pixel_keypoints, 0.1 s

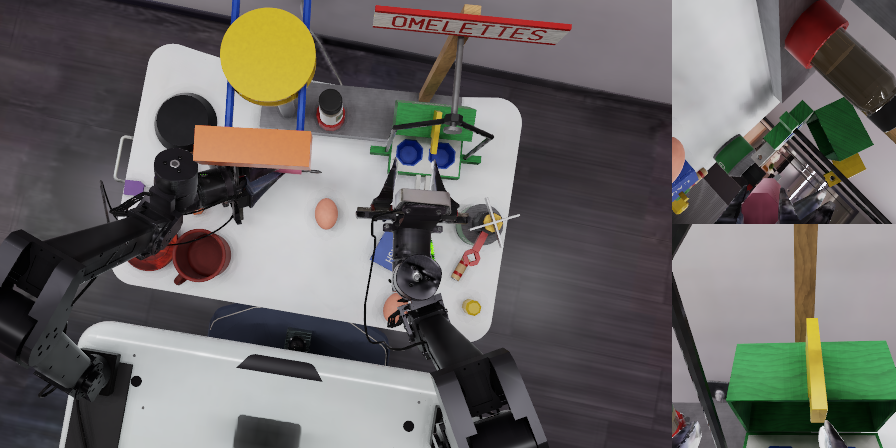R 121 -87 825, 5 -99 16, 100 6 3, 56. L -99 -92 903, 86 -30 42, 6 -74 -67, 15. Camera 999, 0 -5 -100

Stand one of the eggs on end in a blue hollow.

R551557510524451542573455548 L375448500442411506442426495
